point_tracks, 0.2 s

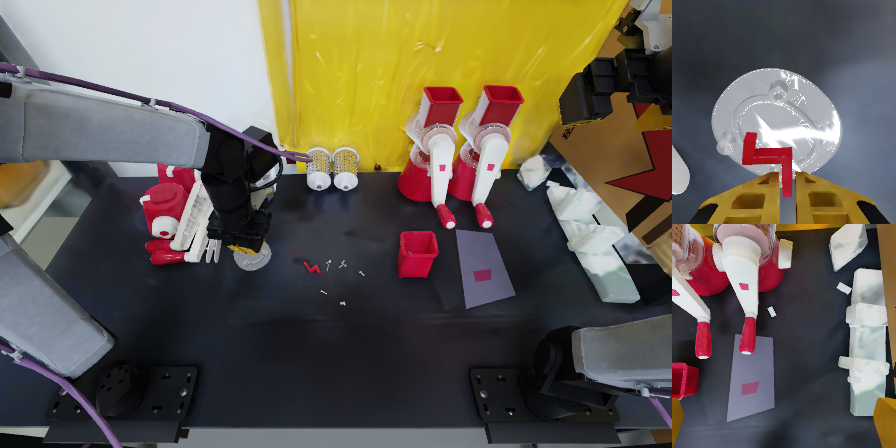R 360 -138 407, 1 23 97, 100 3 -2, 93. L -166 45 585, 0 63 78, 98 14 -11, 4. Camera 526, 1 -63 -78
0: (715.0, 49.5, 0.290)
1: (563.9, 119.0, 0.408)
2: (650.0, 121.4, 0.406)
10: (233.0, 205.5, 0.492)
11: (255.1, 248.6, 0.584)
12: (243.4, 246.9, 0.586)

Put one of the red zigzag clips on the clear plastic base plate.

0: (715.1, 49.4, 0.290)
1: (563.9, 118.9, 0.408)
2: (650.0, 121.4, 0.406)
10: (235.2, 212.3, 0.504)
11: (255.4, 253.7, 0.596)
12: (245.7, 252.1, 0.598)
